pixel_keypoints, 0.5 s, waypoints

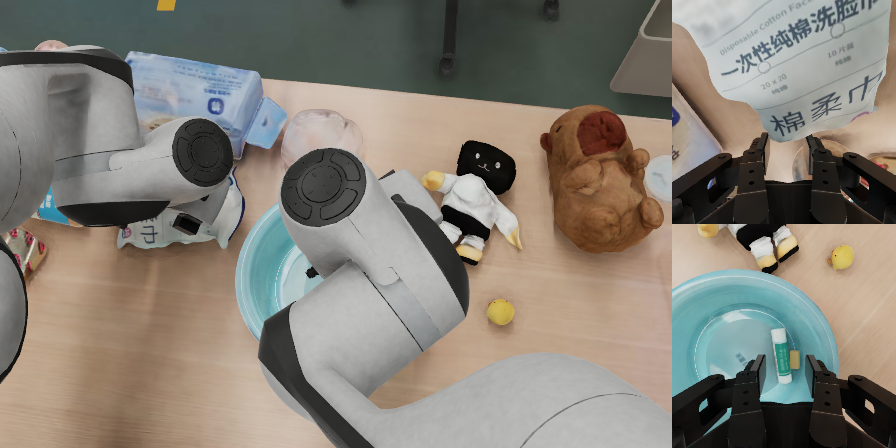R 45 70 884, 17 30 94, 55 76 -35, 36. L -293 -52 1034, -49 6 87, -36 90 -26, 30. Camera 1020, 0 -27 -96

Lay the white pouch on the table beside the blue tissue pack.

R509554524516567521547620517 L312428507285451510292432502
